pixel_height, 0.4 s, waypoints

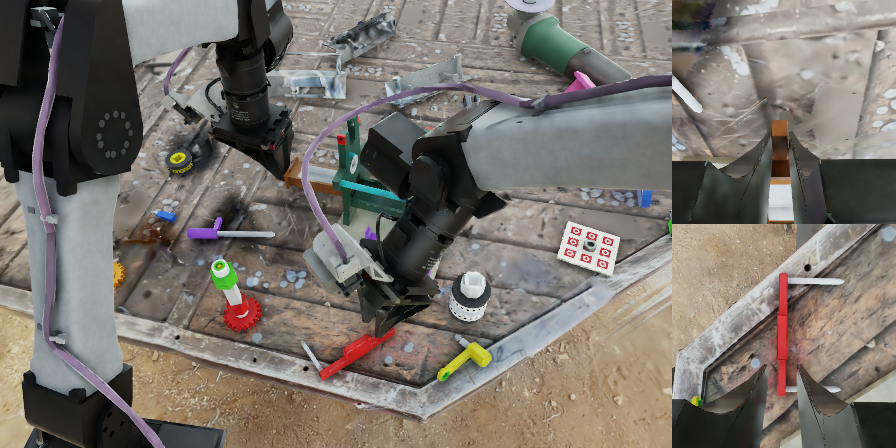R 5 504 253, -58 71 -40, -55 2 83, 21. L -126 500 509, -9 100 0, 37 3 93, 12. Camera 558, -6 78 62, 100 8 0

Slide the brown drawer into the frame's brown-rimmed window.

R374323054500500500501 L293162077501504489488
